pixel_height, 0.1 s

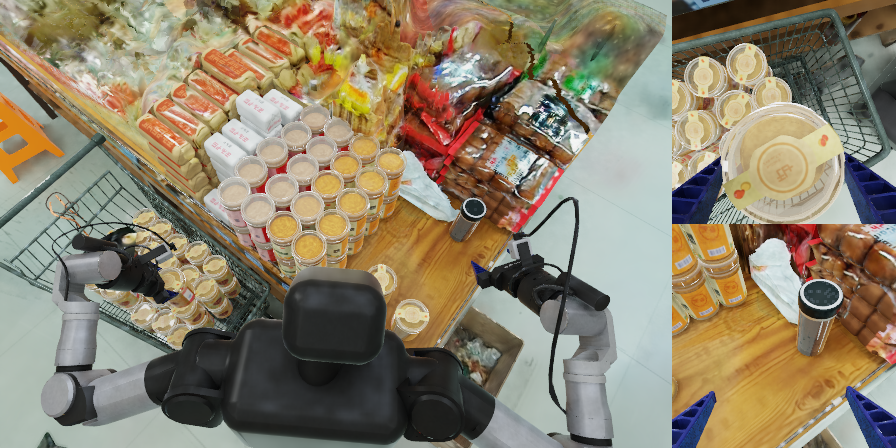R 405 961 409, -26 59 76, 95 1 32, 103. L -475 1107 393, 30 92 24, 62 0 -78, 88. Camera 1200, 0 89 46, 100 0 0

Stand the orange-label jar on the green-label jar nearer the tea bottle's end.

L181274121500520500459
